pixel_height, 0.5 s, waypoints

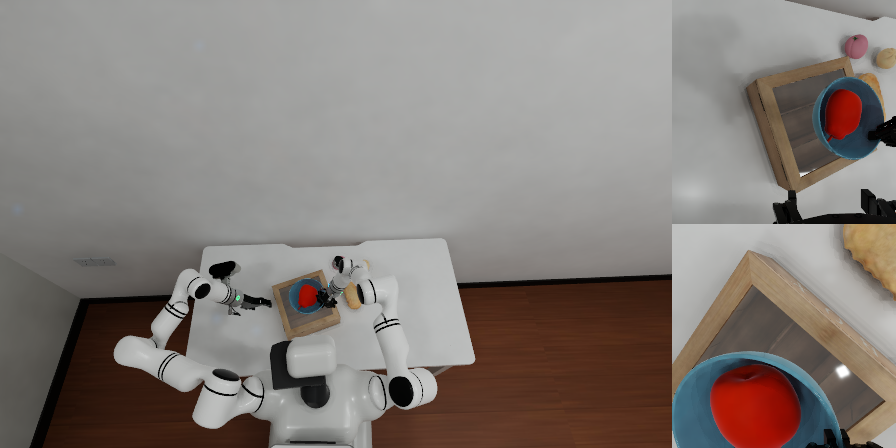R -24 1375 462, -31 95 -8, 85 24 -46, 5. L -239 1217 404, 37 92 12, 92 -38 3, 62. Camera 1523, 2 85 52, 100 -2 0

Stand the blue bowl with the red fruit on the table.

R322303166501500500495 L261306306
